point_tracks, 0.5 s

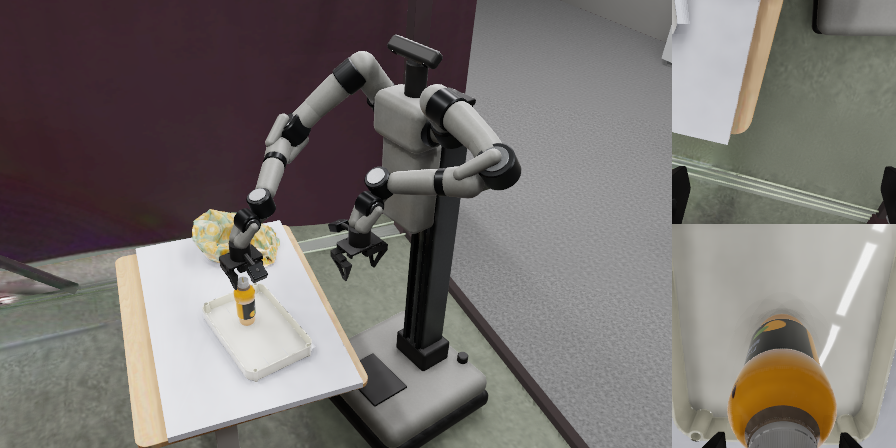R -253 160 1689, 0 83 56, -81 33 -49, 51. L 60 118 1596, 1 82 57, 81 -34 48, 90. Base. Camera 1242, 0 -83 -56
0: (239.8, 246.8, 1.622)
1: (255.0, 277.5, 1.706)
2: (232.0, 287.2, 1.671)
10: (359.7, 231.8, 1.528)
11: (375.5, 261.9, 1.623)
12: (342.0, 277.7, 1.570)
base: (0.000, 0.000, 0.000)

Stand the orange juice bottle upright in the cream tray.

0: (240.3, 233.0, 1.600)
1: (258.4, 263.3, 1.690)
2: (229.2, 275.4, 1.646)
10: (359.7, 231.8, 1.528)
11: (375.4, 261.9, 1.623)
12: (342.0, 277.7, 1.570)
